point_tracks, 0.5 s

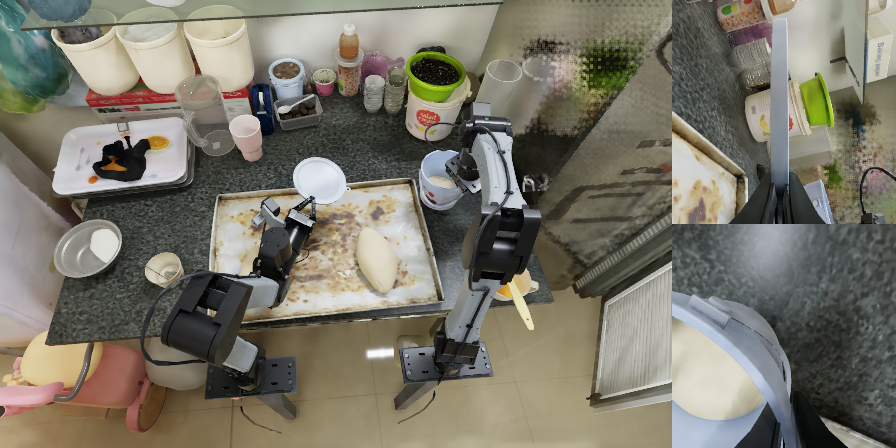R 322 -92 983, 14 37 92, 53 76 -39, 7. L -63 -53 952, 34 -80 50, 26 -43 -87, 7. Camera 964, -1 -51 -86
0: (472.2, 163.2, 0.873)
1: (460.3, 183.9, 0.988)
2: (467.2, 191.5, 0.978)
10: (290.3, 242.7, 0.893)
11: (311.1, 199.8, 0.941)
12: (308.9, 204.9, 0.964)

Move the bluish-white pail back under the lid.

0: (485.8, 174.2, 0.911)
1: (473.6, 193.3, 1.025)
2: (478.3, 199.1, 1.017)
10: (290.3, 242.7, 0.893)
11: (310.9, 200.5, 0.944)
12: (309.2, 204.3, 0.961)
